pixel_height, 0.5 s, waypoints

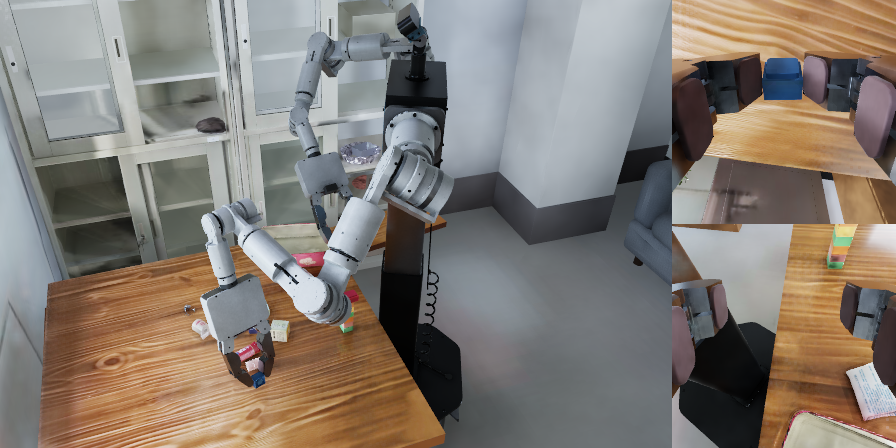R 29 1190 1681, 35 65 -67, -91 5 -42, 101. L -214 1287 1149, 20 95 -24, 81 -2 59, 36. Base. Camera 1367, 0 56 83, 100 0 0

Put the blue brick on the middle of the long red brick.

R345234178500500500499 L274340163529538470499 B500500500
